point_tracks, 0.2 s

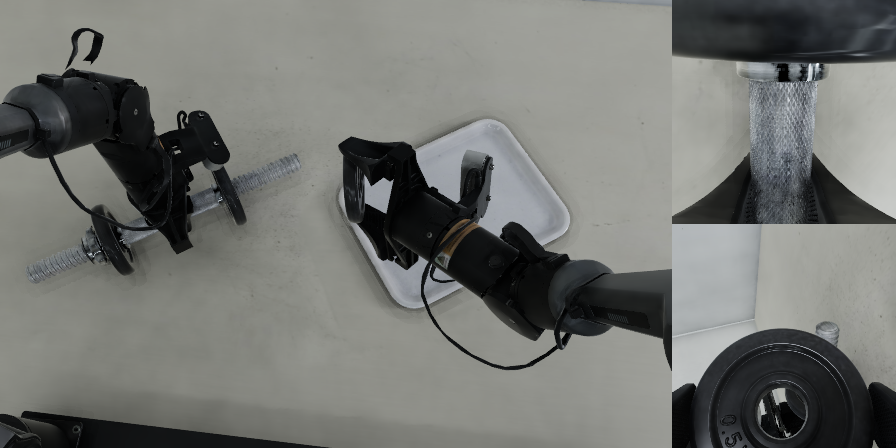R 26 -47 648, -67 -49 56, 12 67 73, 94. L -199 -8 730, 6 45 89, 45 78 -43, 23. Camera 708, 0 -39 -92
0: (442.1, 235.5, 0.580)
1: (353.8, 142.3, 0.606)
2: (363.4, 216.5, 0.689)
10: (143.6, 165.7, 0.624)
11: (183.1, 231.0, 0.721)
12: (171.7, 204.6, 0.739)

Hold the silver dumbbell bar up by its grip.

0: (437.0, 233.0, 0.573)
1: (351.5, 148.9, 0.607)
2: (353.0, 197.0, 0.661)
10: (126.0, 135.2, 0.571)
11: (170.6, 194.5, 0.679)
12: (165.8, 180.6, 0.686)
